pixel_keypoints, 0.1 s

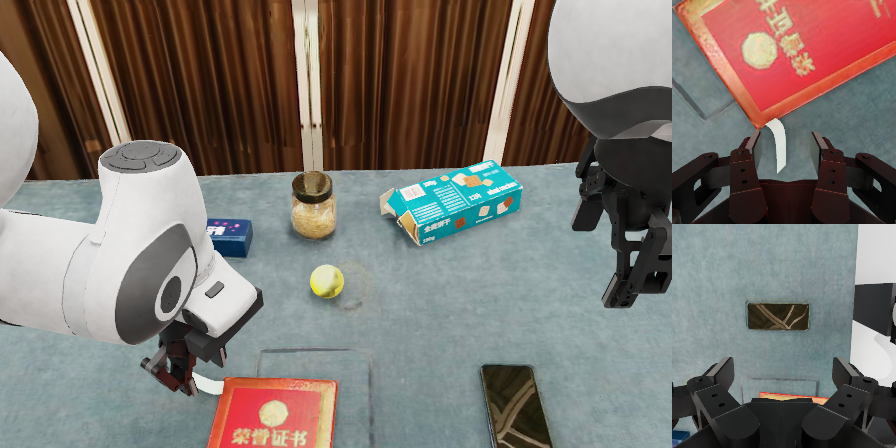R 233 32 524, -1 72 69, -1 69 -72, 85. L -167 182 739, 1 74 67, -56 56 -61, 42. Camera 702, -1 -74 -68

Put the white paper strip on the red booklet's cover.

L348622497347743495385687499
